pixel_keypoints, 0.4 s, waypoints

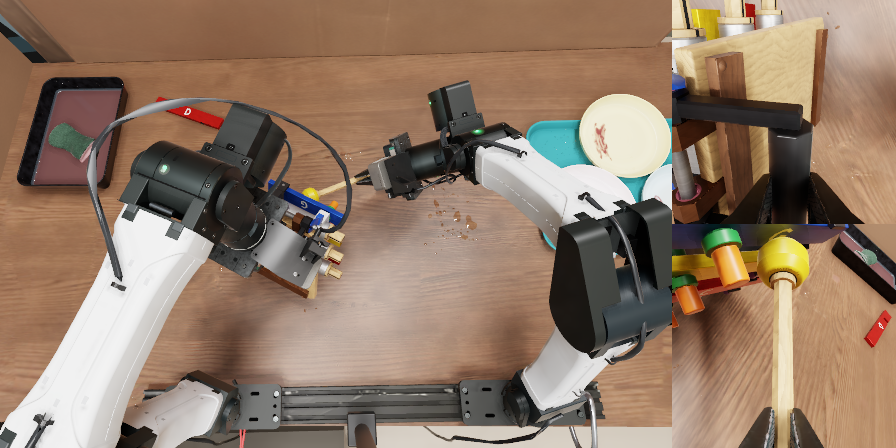R 46 -79 707, -86 18 47, -31 -92 -22, 9. L -101 26 575, 8 24 97, -46 87 -17, 17. Camera 795, -3 -32 -95

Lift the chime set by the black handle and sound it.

R596397498530432495527416498 L401498500426538503432519498
